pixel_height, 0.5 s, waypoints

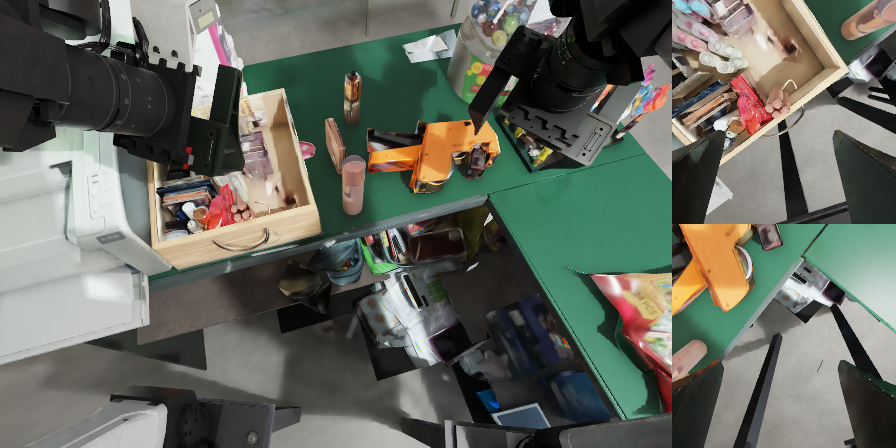R 214 359 295, 19 90 40, 82 9 -57, 87. L -161 325 265, 28 79 55, 92 -6 -38, 83. Camera 571, -3 89 45, 100 3 0

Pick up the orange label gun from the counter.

R439130143507557509500 L273164203517535490494
